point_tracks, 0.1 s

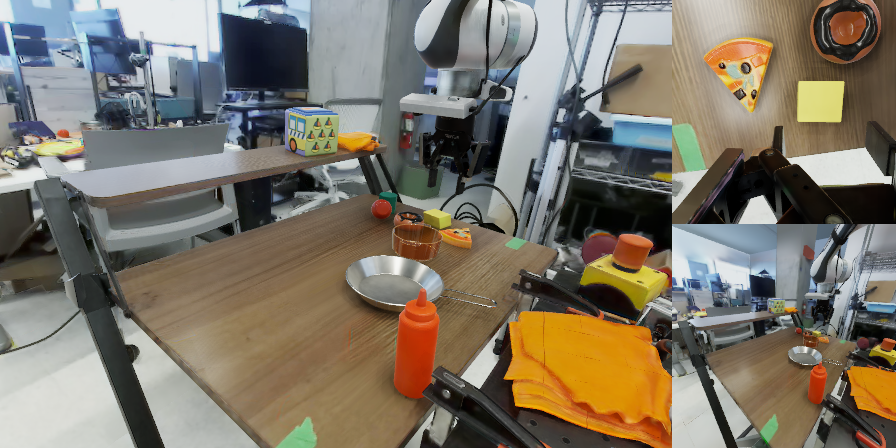R 221 -74 776, -5 93 36, -67 -29 68, 62. Camera 292, 6 -92 -38
0: (454.7, 126.2, 0.733)
1: (463.6, 191.9, 0.748)
2: (428.4, 182.6, 0.804)

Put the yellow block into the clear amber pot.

0: (452.1, 127.1, 0.742)
1: (459.8, 192.3, 0.757)
2: (426.0, 182.1, 0.815)
